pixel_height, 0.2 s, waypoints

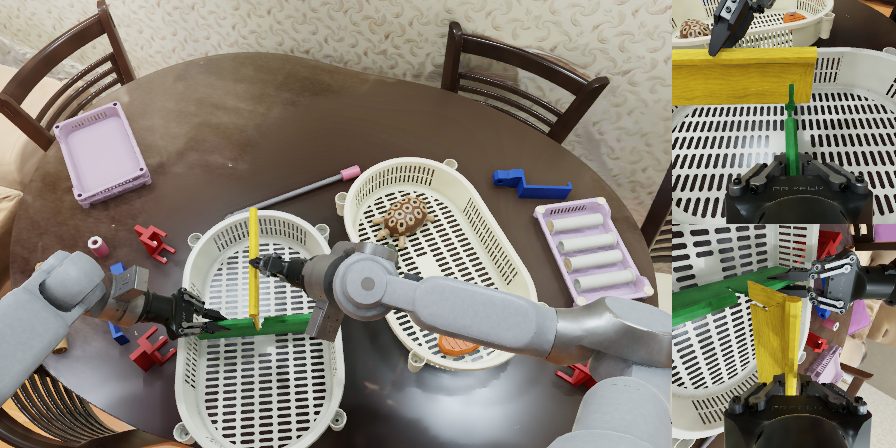R -145 847 441, -65 61 44, -70 -71 -5, 15. L -208 949 365, 70 71 7, 9 0 -100, 15. Camera 1026, 0 85 53, 100 0 0

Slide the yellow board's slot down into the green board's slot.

R256271145500500500485 L227325076499500499485
